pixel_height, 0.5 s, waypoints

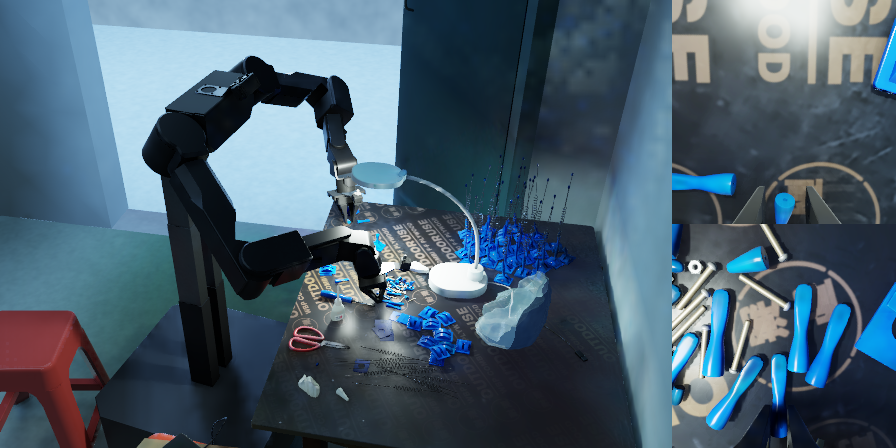R 109 1189 1398, 26 97 0, 3 -1 -100, 8. L 39 1188 1763, 9 96 -25, -94 0 -35, 20. Camera 1204, 0 56 83, 100 0 0

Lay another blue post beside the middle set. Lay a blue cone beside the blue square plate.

R377291035500499500492 L350213036500500500501
